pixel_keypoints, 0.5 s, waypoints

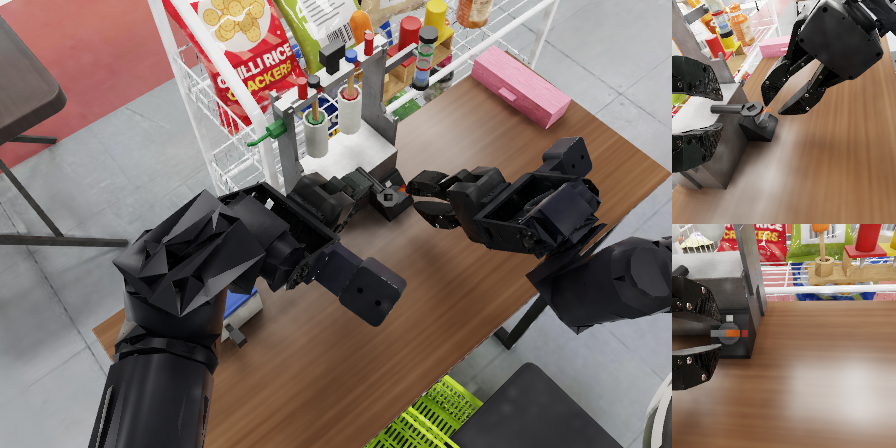R 115 -38 816, -46 -11 88, 48 81 35, 23. L 28 -34 726, 38 -19 90, -52 76 38, 26. Camera 774, -1 -49 -87

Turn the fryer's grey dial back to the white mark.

R618469535562442533573474530 L452535415487524430508476426
